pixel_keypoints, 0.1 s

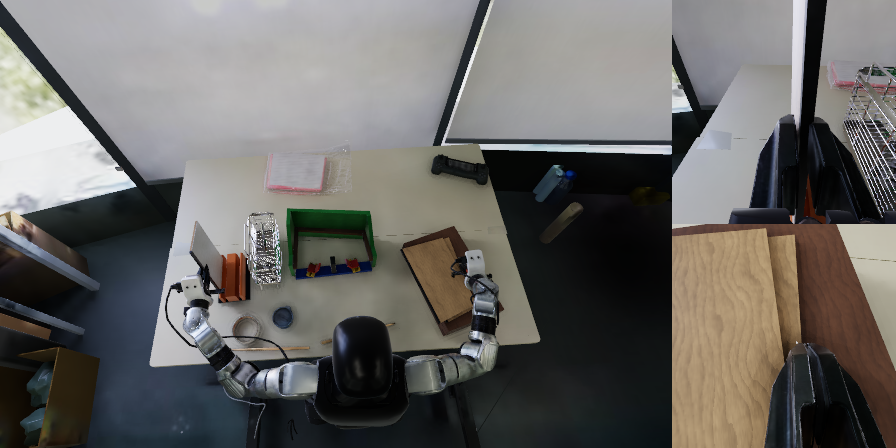R 399 131 1170, -9 -36 93, 99 -15 4, 0. L -375 125 1051, -10 -80 59, 99 -10 3, 6. Camera 1175, -2 -49 -87

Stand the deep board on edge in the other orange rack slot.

R638592500618564500624564501 L367629514374573521368574522
